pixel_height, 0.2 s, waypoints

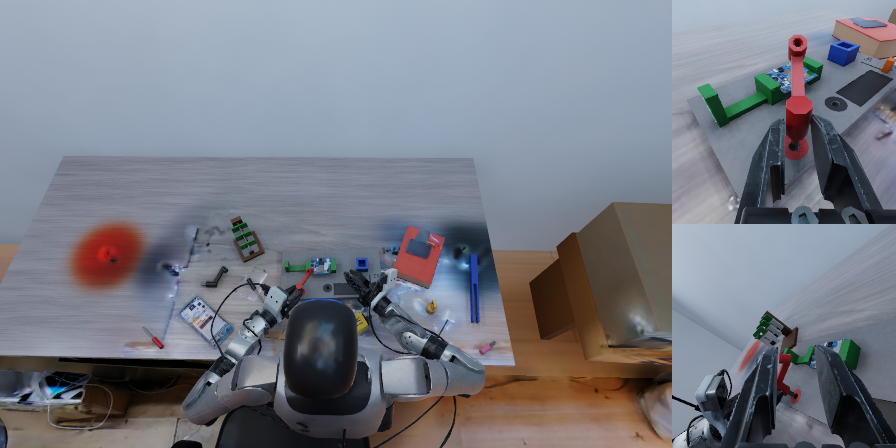R 19 918 374, -67 1 74, 48 77 42, 24. L -125 995 358, 61 25 75, 78 -1 -63, 16. Camera 1049, -2 87 50, 100 2 0

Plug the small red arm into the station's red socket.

R350274132500500500501 L298290052500499499484
